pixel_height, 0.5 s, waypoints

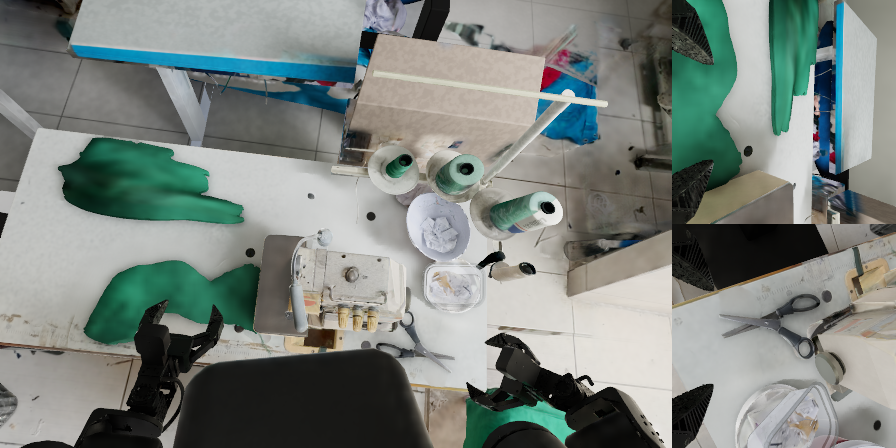R 380 990 -11, -38 89 24, 50 -2 87, 95. L -232 962 120, 9 58 81, 100 -2 -10, 95. Camera 1080, 7 95 29, 100 -8 0

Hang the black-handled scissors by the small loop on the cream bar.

R468368089498498501496
